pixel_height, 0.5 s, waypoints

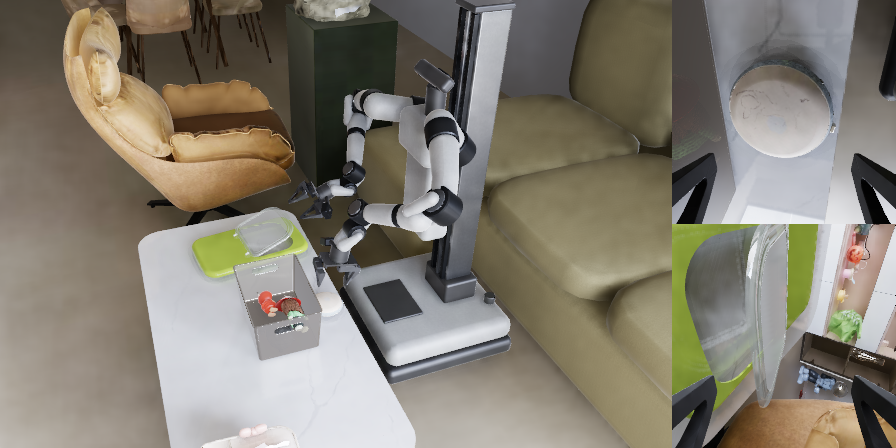R -134 1154 1779, -86 46 -21, -42 -88 -22, 85. L -10 1195 1434, -19 98 -7, 92 20 33, 85. Camera 1294, 0 56 83, 100 0 0

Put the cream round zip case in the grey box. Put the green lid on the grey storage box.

R283216119500500501501 L332297044500500500504
